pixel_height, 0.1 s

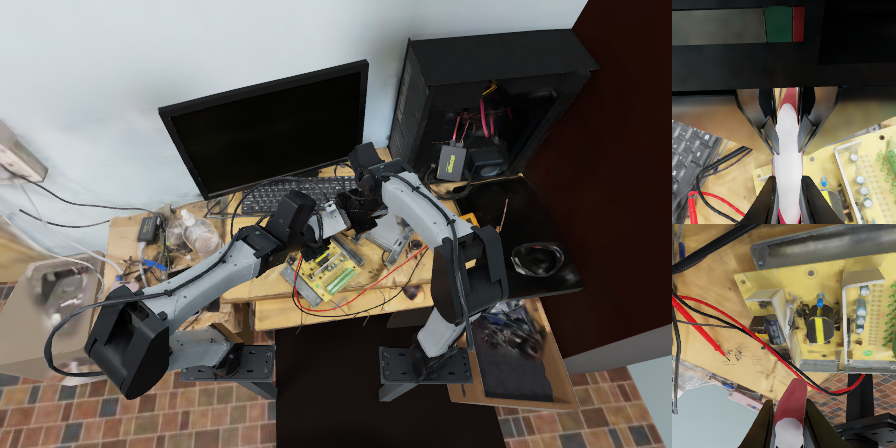R 18 748 438, -47 88 4, 48 29 -83, 14. L -12 739 418, 49 70 52, 47 30 -83, 13. Camera 893, 1 86 51, 100 -2 0

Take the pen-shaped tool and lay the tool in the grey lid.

R338226147500500500486 L326231155500500500524
